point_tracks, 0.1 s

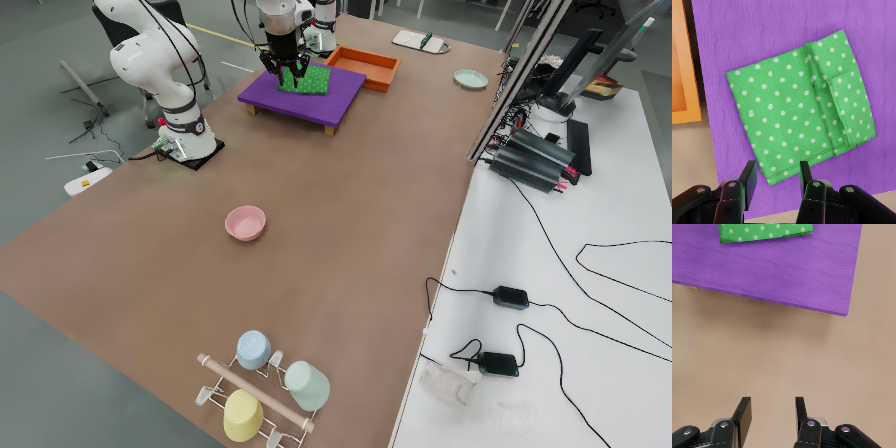R -144 -433 847, -3 31 95, 99 14 -2, 40. L -130 -859 1192, -11 71 70, -39 61 -69, 40. Camera 771, 6 -57 -82
0: (282.7, 45.9, 0.733)
1: (279.0, 80.8, 0.847)
2: (298.6, 83.4, 0.846)
10: (306.9, -12.5, 1.109)
11: (302.5, 24.8, 1.171)
12: (308.9, 23.1, 1.213)

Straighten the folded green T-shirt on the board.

0: (282.7, 45.9, 0.733)
1: (279.1, 80.8, 0.847)
2: (298.5, 83.3, 0.846)
10: (306.7, -12.4, 1.110)
11: (301.9, 24.7, 1.174)
12: (308.3, 22.9, 1.215)
